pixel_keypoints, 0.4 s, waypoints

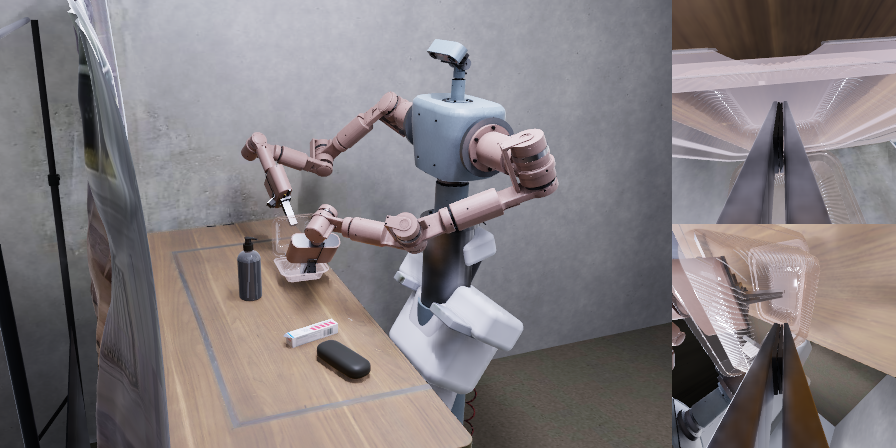R -146 -8 2193, 39 88 -27, -23 37 90, 0. L -107 152 2120, -26 56 78, -95 0 -31, 0. Camera 889, 0 -94 -34

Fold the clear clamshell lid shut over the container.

R447451490459497491458499491 L476541500
